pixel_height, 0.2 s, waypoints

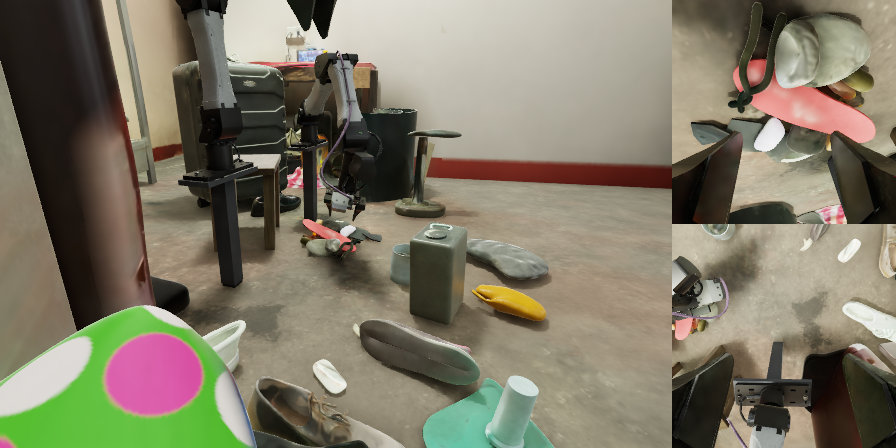R -36 -119 758, 45 88 -14, -31 1 -95, 87. L 21 356 1069, -17 99 1, -98 -17 8, 69. Camera 490, 0 34 94, 100 0 0

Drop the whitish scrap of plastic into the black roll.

L340216131502502504499
